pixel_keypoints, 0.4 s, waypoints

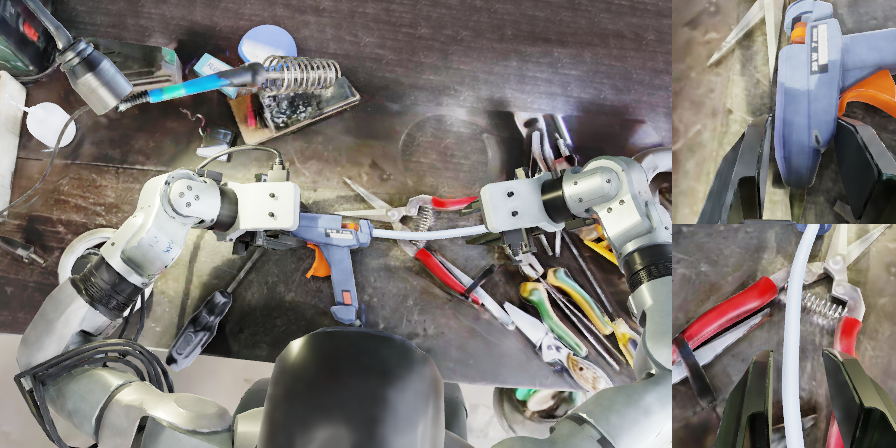R 158 2 863, -70 25 67, -18 -97 17, 27. L -44 2 873, 72 16 68, -6 98 -17, 33. Camera 885, 0 -17 -99

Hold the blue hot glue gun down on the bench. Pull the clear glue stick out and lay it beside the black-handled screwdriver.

R727467510637521512634496507 L379477501462516505463491499
